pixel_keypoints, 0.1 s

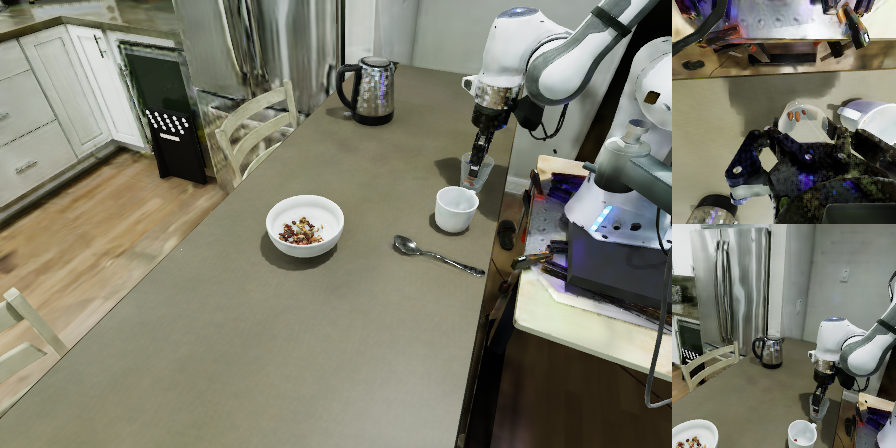R 342 -140 973, 2 74 67, -44 61 -66, 76. Camera 620, 0 -74 -67

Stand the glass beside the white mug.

R646352502637409489631427516
